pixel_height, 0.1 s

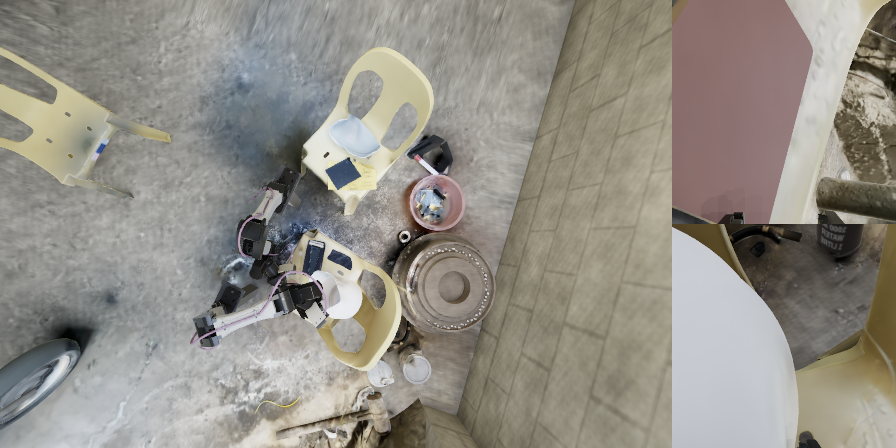R -61 1214 -271, 50 73 -47, -71 3 -71, 7. L -237 1434 -212, 46 46 -76, 8 -87 -49, 20. Camera 1494, 0 100 5, 100 0 0

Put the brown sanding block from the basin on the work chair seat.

R315310242504514530493 L280286055495505502506
